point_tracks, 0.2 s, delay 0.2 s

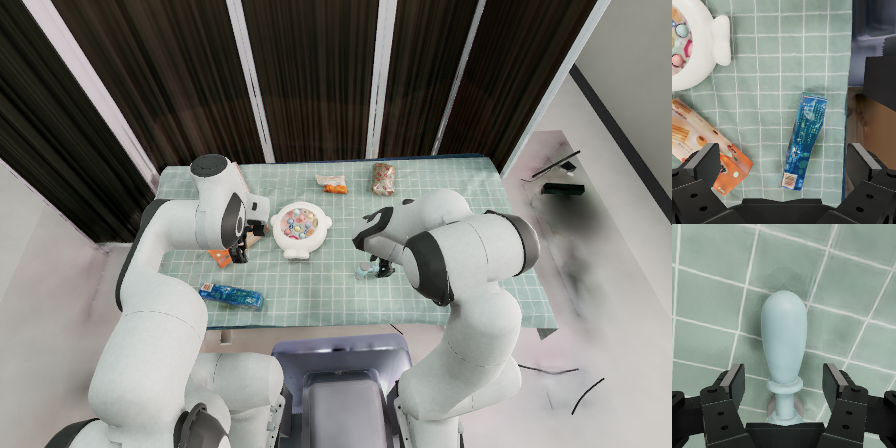R 138 145 1241, -23 59 78, 26 81 -53, 54. L -238 55 966, 0 51 86, -1 86 -51, 85. Camera 1166, -1 -54 -84
0: (388.4, 247.6, 1.147)
1: (373.1, 257.1, 1.260)
2: (380.0, 276.0, 1.221)
10: (235.5, 221.5, 0.862)
11: (243.6, 262.9, 0.939)
12: (249.1, 227.6, 0.992)

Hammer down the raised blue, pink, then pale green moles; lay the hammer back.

0: (388.2, 248.6, 1.154)
1: (374.7, 263.0, 1.256)
2: (378.0, 271.6, 1.238)
